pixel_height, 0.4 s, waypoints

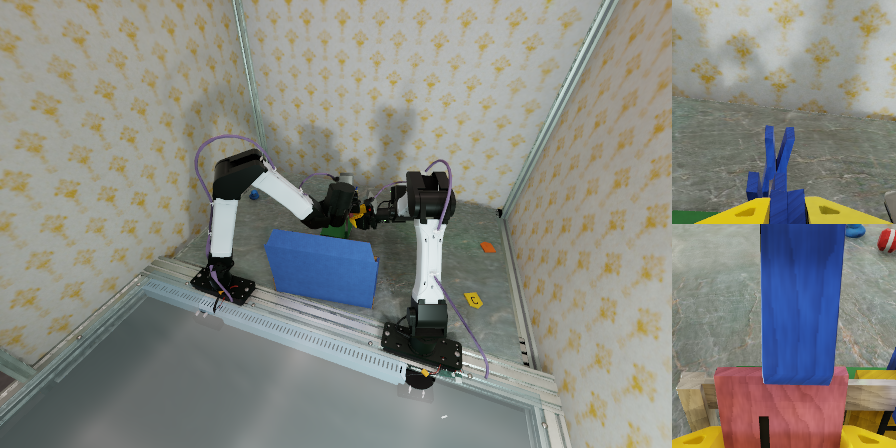R 66 624 801, -95 22 24, 24 -1 97, 39. L 48 522 802, 27 13 95, 96 -12 -25, 11. Camera 710, 0 64 77, 100 0 0

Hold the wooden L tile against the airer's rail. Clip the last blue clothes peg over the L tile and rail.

R354219075499502500495 L348195180501498501495
